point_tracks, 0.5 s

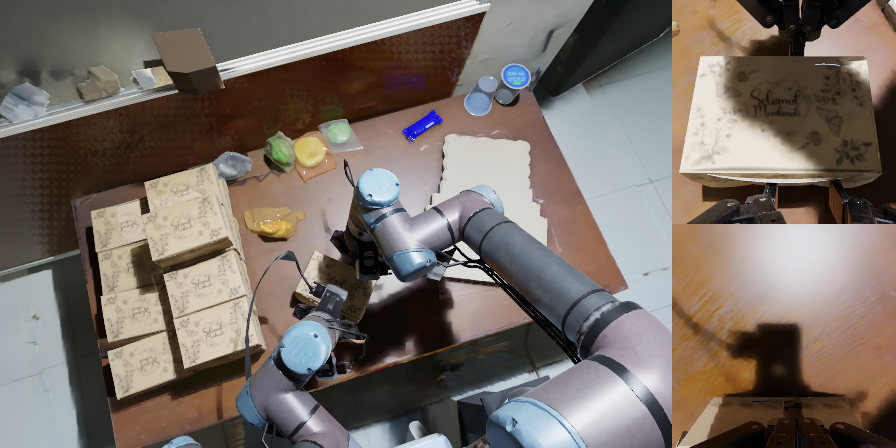R 42 84 1110, -10 48 87, 91 41 -12, 0. L -11 204 1078, 12 3 99, 91 41 -13, 45. Camera 1146, 0 -30 -95
0: (362.4, 237.2, 1.006)
1: (350.5, 259.6, 1.112)
2: (358.6, 263.3, 1.109)
10: (322.8, 327.4, 0.959)
11: (344.6, 323.9, 1.074)
12: (317.8, 311.2, 1.082)

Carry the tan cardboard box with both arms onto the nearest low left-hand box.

0: (362.0, 238.1, 1.003)
1: (350.1, 260.5, 1.109)
2: (358.2, 264.2, 1.107)
10: (322.9, 326.1, 0.958)
11: (344.7, 322.8, 1.073)
12: (317.8, 310.0, 1.081)
